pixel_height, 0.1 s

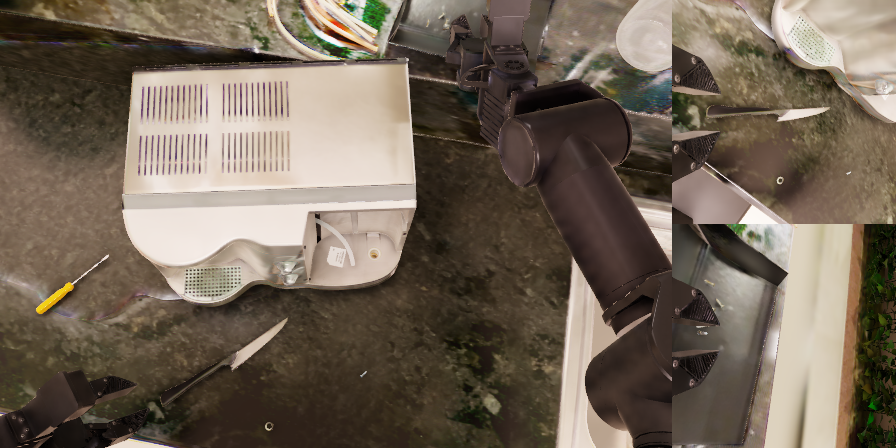R 196 911 579, -1 61 79, 100 0 1, 22. L -279 1025 62, 47 83 28, 52 -1 -85, 34. Camera 1138, 0 96 30, 100 0 0

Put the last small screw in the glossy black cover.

R477025251500500501501 L132403113500500500501
